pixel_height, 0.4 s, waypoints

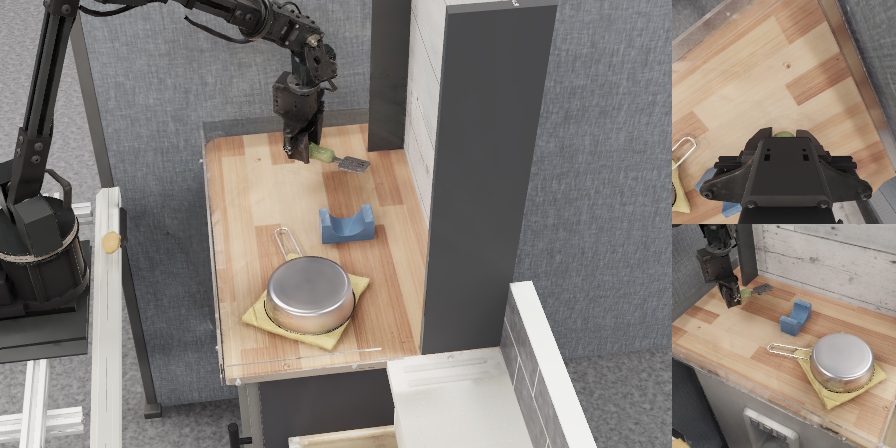R -41 794 986, -1 100 0, 39 1 92, 22. Camera 837, 0 68 73, 100 0 0

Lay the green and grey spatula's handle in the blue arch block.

R317155051500540500494
